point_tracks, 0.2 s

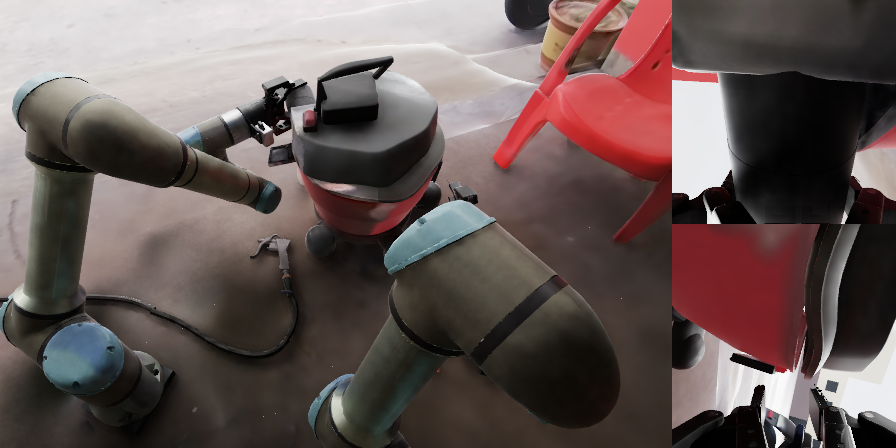R 257 -65 920, -14 -68 72, -21 -69 -70, 38. L -80 -318 1062, 82 -47 33, 3 61 79, 74. Camera 975, 0 -59 -81
0: (476.5, 232.9, 0.834)
1: (455.9, 203.5, 0.940)
2: (455.4, 183.8, 0.900)
10: (261.4, 114.7, 1.022)
11: (305.3, 111.3, 1.099)
12: (302.0, 79.3, 1.025)

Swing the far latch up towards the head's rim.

0: (481.0, 225.1, 0.888)
1: (455.2, 202.1, 0.997)
2: (455.3, 182.4, 0.959)
10: (261.4, 114.6, 1.022)
11: (304.6, 104.7, 1.083)
12: (302.8, 86.6, 1.041)
